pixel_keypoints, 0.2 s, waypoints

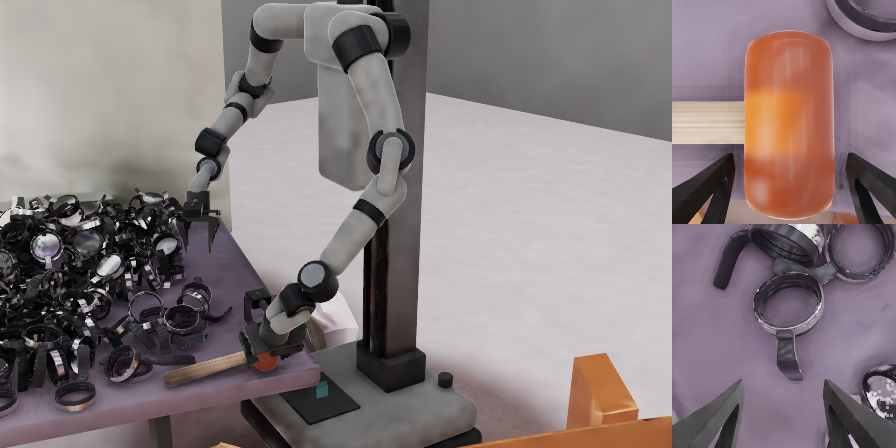R -328 57 1876, 1 100 0, -100 1 -4, 51. L -142 273 1594, -23 66 72, 89 -16 44, 69. Base. Camera 827, 0 -94 -34

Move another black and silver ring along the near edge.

R363473505379547505347548505 L440635487450679489407694487 B500500500
